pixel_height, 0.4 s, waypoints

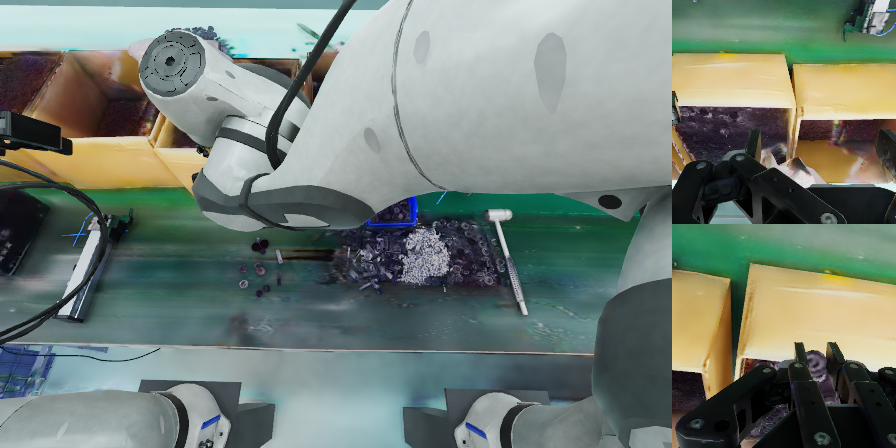R -175 505 418, -6 91 41, -99 0 -13, 20. L -406 333 291, 1 89 46, -100 1 0, 88. Camera 713, 0 89 47, 100 0 0

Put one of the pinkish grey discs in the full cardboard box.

R247135212507500500480 L038149380
